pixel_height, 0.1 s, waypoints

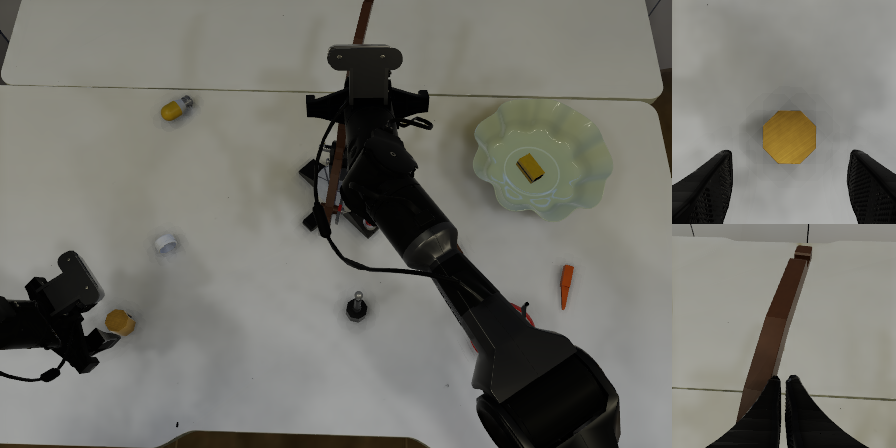R 34 610 456, -4 43 90, 100 0 4, 0. L -333 800 177, 27 94 21, 63 -1 -78, 58. Camera 863, 0 93 38, 100 0 0

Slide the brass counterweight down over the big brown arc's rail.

R363075253500500501500 L112323037500501501501
